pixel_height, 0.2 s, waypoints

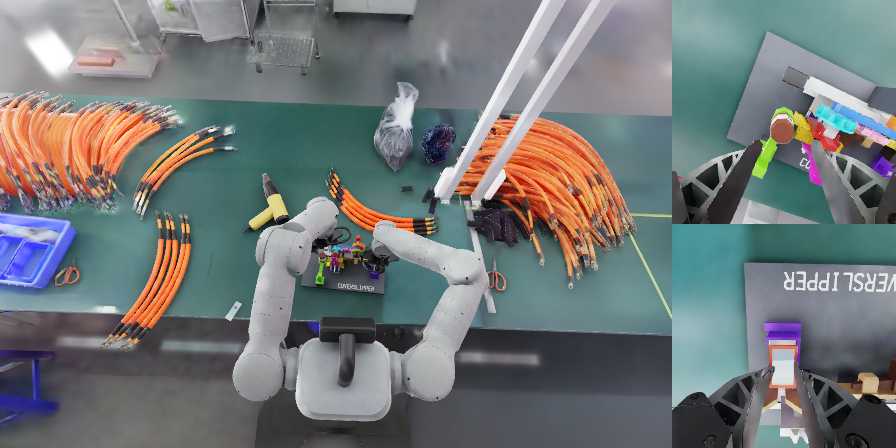R 182 1327 541, 0 100 1, -100 0 9, 23. L -34 1237 567, -1 100 -4, 94 2 33, 49. Camera 1395, 1 88 48, 100 -1 0

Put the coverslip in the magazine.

R376266063500500500477 L323250158500500500501
